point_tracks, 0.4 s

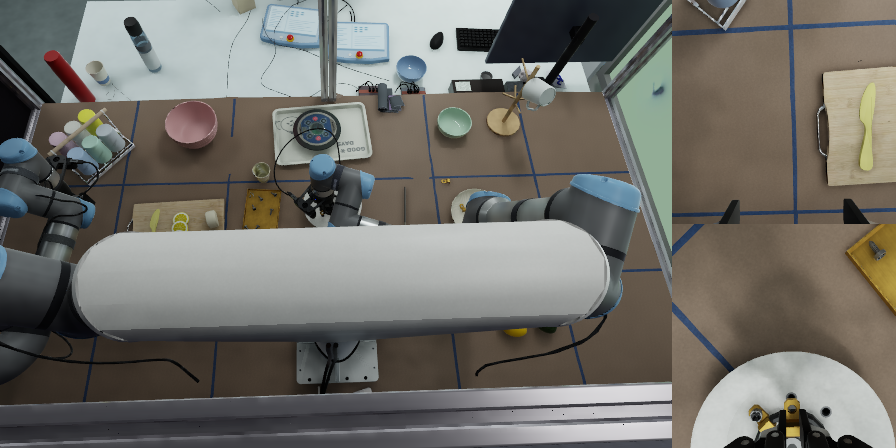R -44 -53 1490, -1 37 93, -75 -62 24, 15. L -820 -33 1323, -3 49 87, 100 1 2, 88. Camera 1438, 1 -37 -93
0: (323.1, 194.6, 1.378)
1: (327.4, 212.2, 1.485)
2: (320.2, 206.3, 1.494)
10: (56.8, 192.9, 1.218)
11: (95.0, 214.0, 1.324)
12: (60.7, 213.5, 1.321)

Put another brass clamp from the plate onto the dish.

0: (323.0, 195.5, 1.387)
1: (325.8, 211.7, 1.496)
2: (321.6, 208.3, 1.501)
10: (56.8, 192.8, 1.218)
11: (95.0, 214.0, 1.324)
12: (60.7, 213.5, 1.321)
